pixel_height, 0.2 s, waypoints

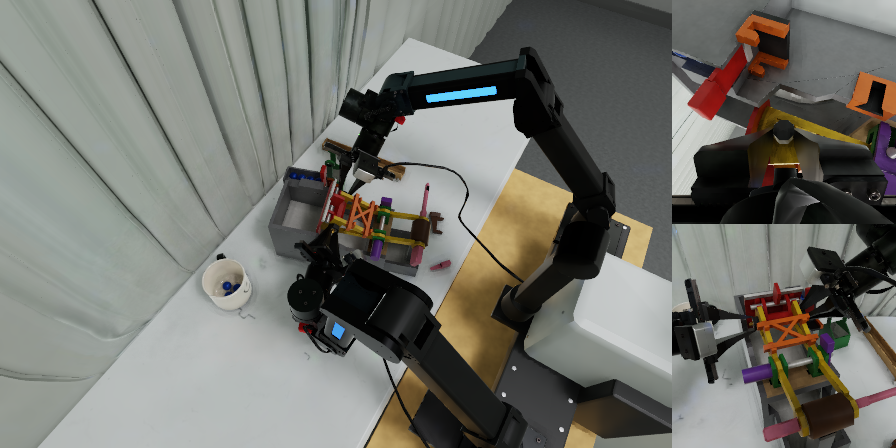R 11 722 518, -44 66 -61, 89 40 -22, 20. L -20 729 413, 24 1 97, -45 -89 11, 23. Camera 874, -1 86 52, 100 1 0

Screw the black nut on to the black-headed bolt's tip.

R345192151500499500480 L332233146511501544477
